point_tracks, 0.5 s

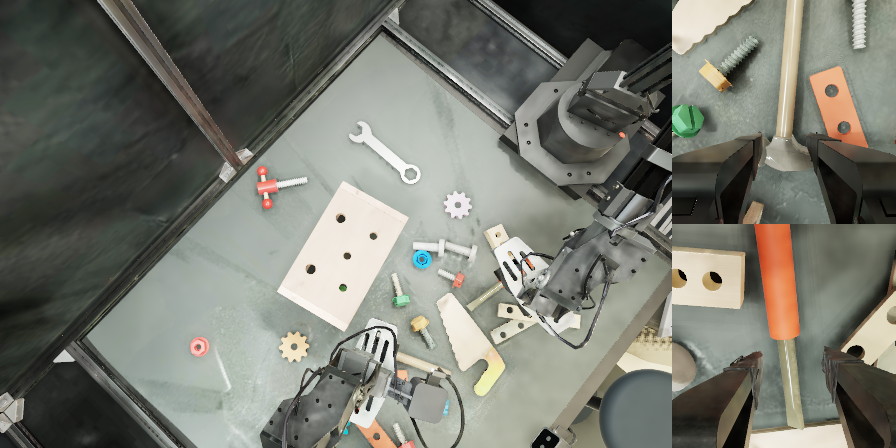R 304 105 745, 15 10 98, 52 84 -17, 30. L 80 222 716, 37 13 92, -26 96 -3, 29. Camera 807, 0 -18 -98
0: (532.4, 287.8, 0.627)
1: (503.1, 272.3, 0.749)
2: (520.2, 297.4, 0.741)
10: (361.1, 370.2, 0.606)
11: (380.1, 371.7, 0.715)
12: (387.7, 343.1, 0.717)

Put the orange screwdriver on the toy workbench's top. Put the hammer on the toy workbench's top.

0: (532.1, 289.0, 0.635)
1: (501.8, 273.2, 0.757)
2: (520.1, 297.2, 0.749)
10: (360.5, 367.6, 0.619)
11: (378.9, 370.1, 0.728)
12: (387.3, 341.6, 0.730)
